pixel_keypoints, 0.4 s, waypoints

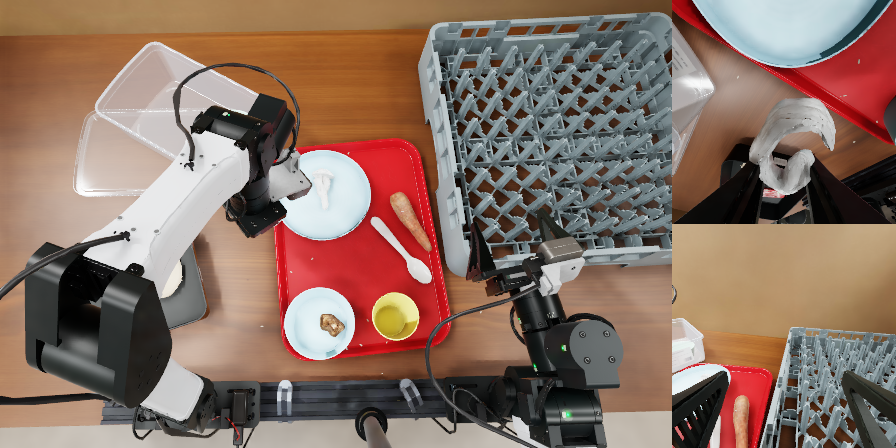R 242 0 596, -20 -94 29, 98 -20 4, 94. L -138 -5 706, -14 37 92, 62 75 -21, 33. Camera 789, 0 -30 -95

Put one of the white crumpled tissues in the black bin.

R701627500633513500710488500 L349513457382564468355547458
